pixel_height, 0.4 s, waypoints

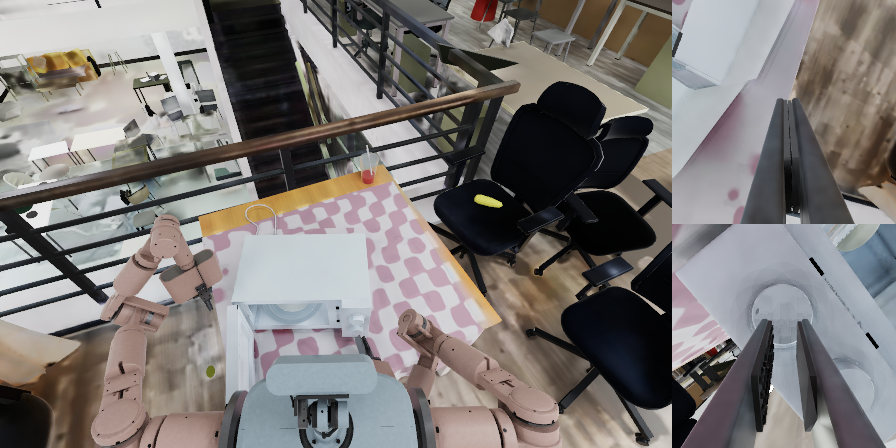R 58 1108 421, -28 21 93, -77 -63 -9, 13. L -417 943 473, 6 98 -18, -75 -8 -66, 0. Camera 1224, -2 76 65, 100 2 0

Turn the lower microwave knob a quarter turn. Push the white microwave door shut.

R361341116500500500501 L222357237442549474500
